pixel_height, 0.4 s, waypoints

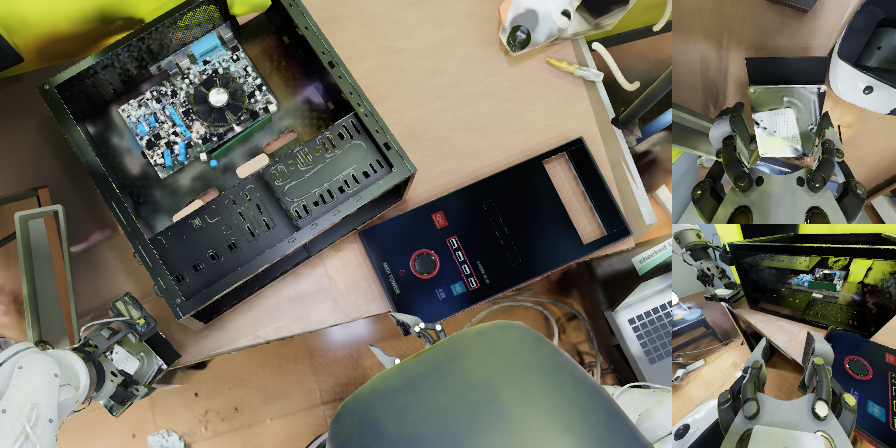R 70 1227 88, -84 10 53, 54 0 84, 48. L -317 1297 40, 26 96 14, 70 -8 -71, 91. Camera 1330, 0 98 20, 100 0 0

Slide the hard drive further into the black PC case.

R384332103500500500499 L156406062480458469459
